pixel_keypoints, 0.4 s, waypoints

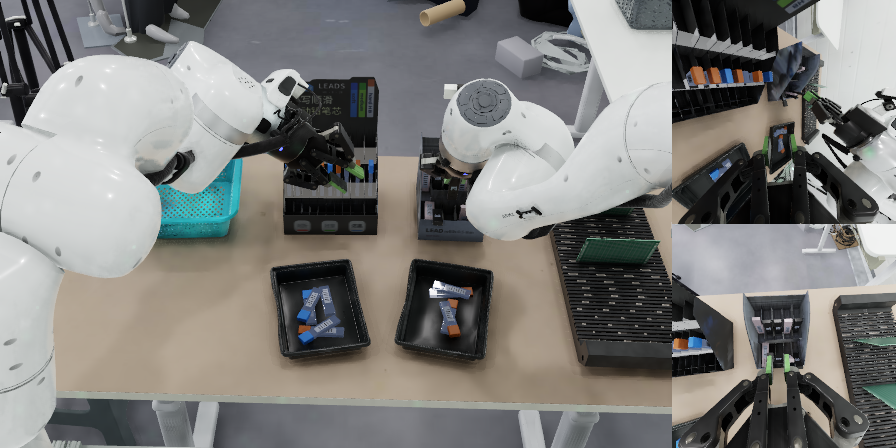R 207 -83 1321, 4 21 98, 100 3 -5, 16. L 22 -75 1261, 74 45 50, 67 -54 -51, 30. Camera 968, 0 -74 -68

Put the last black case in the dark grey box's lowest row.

R627405506614434506625434506 L458378500522420501504443499
